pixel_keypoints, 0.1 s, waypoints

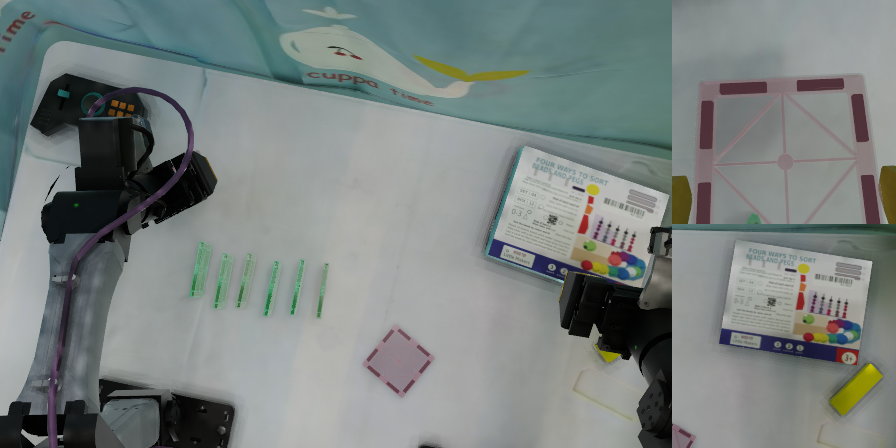R 304 69 783, 9 -38 92, 99 17 -3, 93. L -212 -48 1004, 21 -18 96, 87 -40 -27, 74. Camera 1087, 1 -9 -100

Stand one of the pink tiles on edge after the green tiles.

R830692500739586500847613500 L272498475353461473312522474
